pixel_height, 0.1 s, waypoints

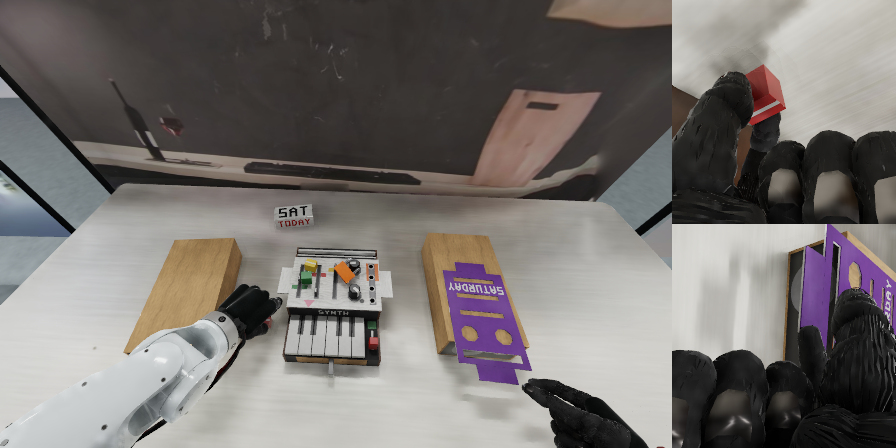R 298 500 103, -61 8 79, -40 -89 -21, 21, tips -4 -125 182, -9 -164 182, -4 -125 121, 9 -128 111, 20 -126 100. L -151 583 248, 38 92 -1, 4 -1 100, 15, tips 7 127 183, 0 161 181, 1 124 124, 13 124 111, 23 124 101. Camera 613, -1 74 67, 100 1 0

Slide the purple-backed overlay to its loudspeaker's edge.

R520388094489529536504t500500500i500500500 L269322030501501500485t500500500
